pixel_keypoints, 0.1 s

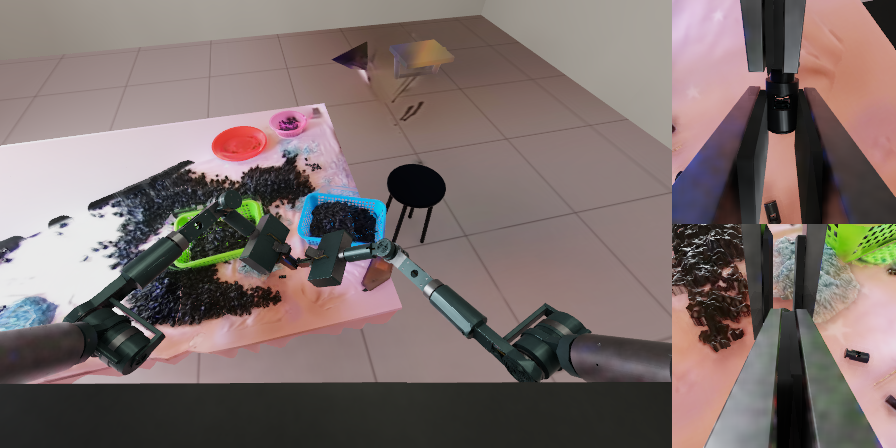R -100 118 868, -76 21 61, 24 -78 58, 0. L -131 123 884, 59 60 54, -26 77 -58, 10. Base. Camera 911, 0 -59 -80

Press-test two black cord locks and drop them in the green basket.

R496550503465563502467555502 L429526501456562504458554498 B500500500
